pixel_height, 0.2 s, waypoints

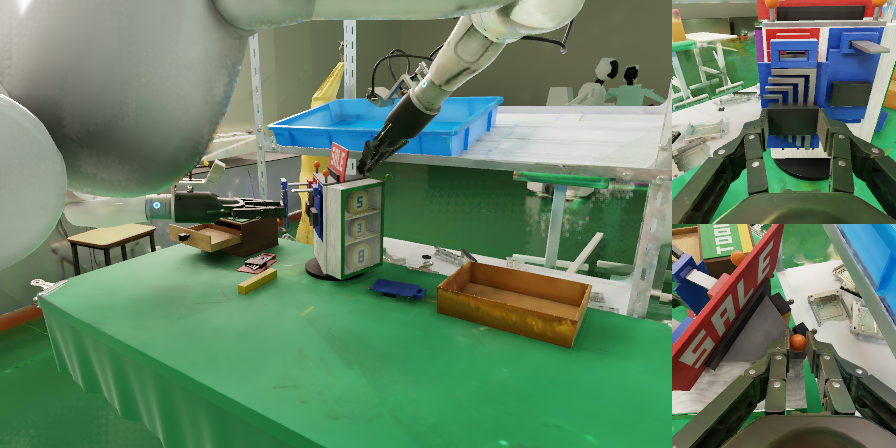R 67 174 1055, -44 65 61, 78 -6 63, 16. L -133 271 1053, 98 7 21, 21 0 -98, 46. Camera 422, 0 28 96, 100 0 0

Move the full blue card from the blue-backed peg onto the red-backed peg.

R366167250501501500499 L285209151500500500487
